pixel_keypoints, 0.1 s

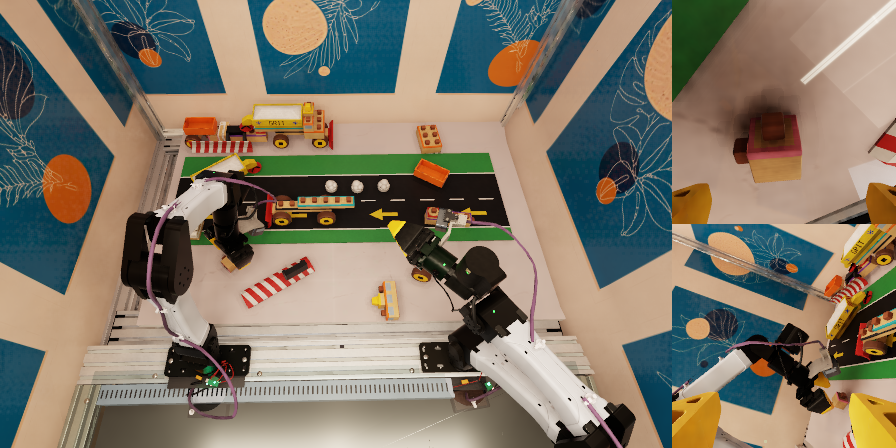R 124 12 765, -74 -60 32, 24 22 95, 65. L -278 81 973, -12 69 72, 73 55 -41, 76. Camera 943, 0 -50 -87

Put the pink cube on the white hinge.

R607564500558502496561515504 L391497501406560506381524502
